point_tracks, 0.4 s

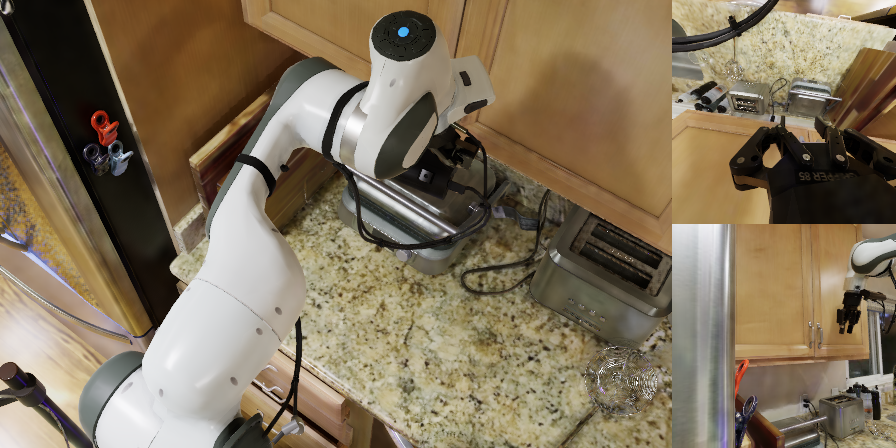R 151 -98 1094, 23 30 93, -85 -39 34, 52. Camera 1480, 0 -53 -85
0: (428.2, 123.4, 0.983)
1: (459.6, 166.7, 1.082)
2: (415.8, 149.1, 1.107)

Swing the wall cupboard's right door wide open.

0: (423.3, 71.1, 0.961)
1: (460.5, 99.5, 1.064)
2: (424.6, 80.9, 1.084)
